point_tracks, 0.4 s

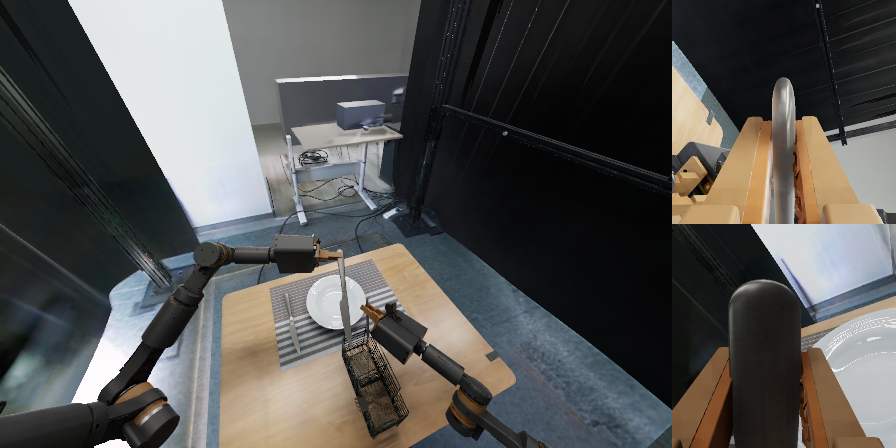R 86 233 604, -73 -39 56, 58 8 81, 17. L 2 83 560, 99 3 11, 11 -53 -84, 6. Base. Camera 741, 0 -77 -64
0: (406.7, 337.5, 0.536)
1: (364.0, 309.7, 0.589)
2: (370.2, 306.6, 0.619)
10: (289.1, 255.8, 0.547)
11: (337.2, 254.1, 0.550)
12: (336.1, 258.1, 0.571)
base: (0.000, 0.000, 0.000)

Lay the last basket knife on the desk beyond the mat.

0: (406.9, 329.2, 0.538)
1: (365.6, 301.9, 0.598)
2: (369.0, 300.4, 0.614)
10: (289.2, 255.7, 0.547)
11: (337.2, 254.5, 0.552)
12: (336.3, 257.7, 0.569)
base: (0.000, 0.000, -0.001)
